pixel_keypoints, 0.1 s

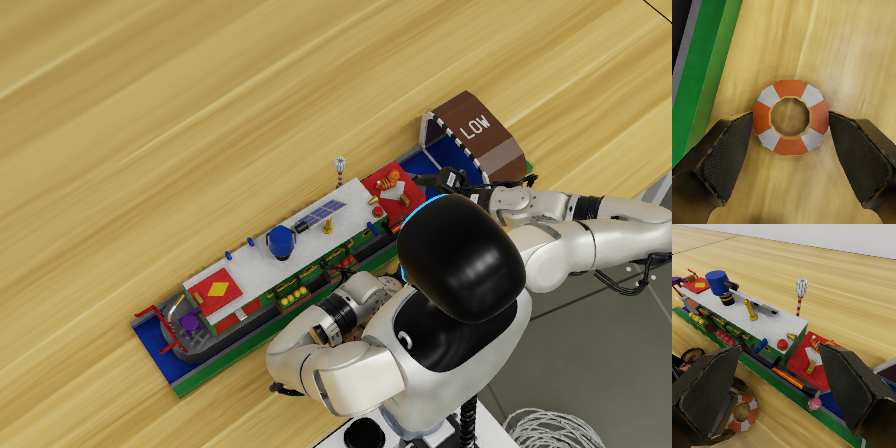R 121 -37 1574, -85 -8 51, 34 -84 43, 63. L 119 113 1680, 32 3 95, 79 54 -29, 55. Camera 1554, 0 -47 -88

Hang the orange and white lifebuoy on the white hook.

R650472500570496501586434499 L551602494587616495554581494
